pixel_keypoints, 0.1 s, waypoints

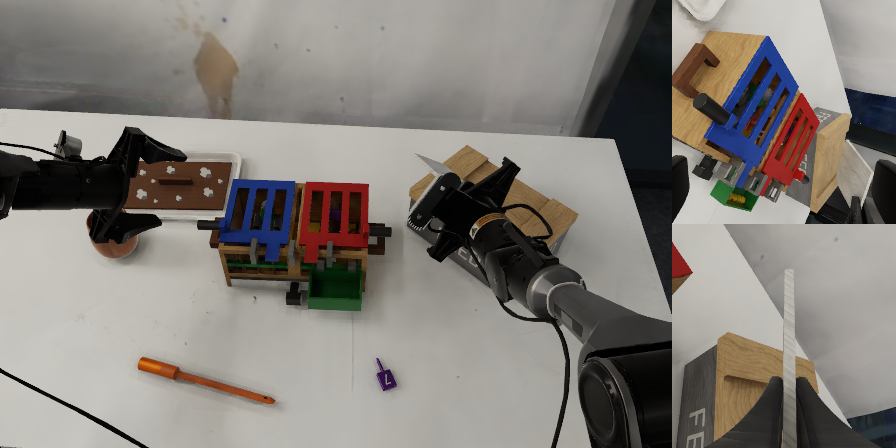R 171 -50 836, -15 -46 87, 57 -76 -31, 6. L -241 -50 800, 62 -2 78, 43 -83 -36, 99. Camera 821, 0 -64 -77

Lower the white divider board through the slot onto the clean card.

R623469460582433465592417472 L244443499342389498314502500
